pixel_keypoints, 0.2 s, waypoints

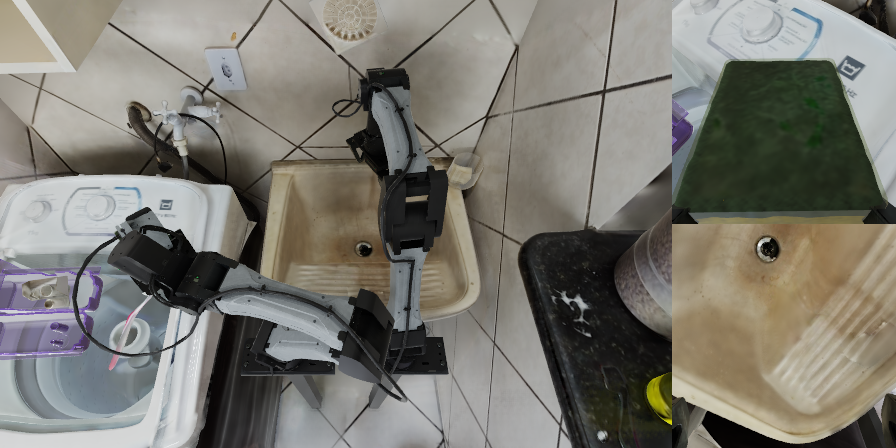R 89 -126 851, -1 50 87, 55 73 -42, 97. L -348 52 685, -62 -22 76, 72 -53 44, 63. Camera 511, -3 -54 -84

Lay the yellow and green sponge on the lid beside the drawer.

R545368501524397503554449499 L305603460287569437260621433
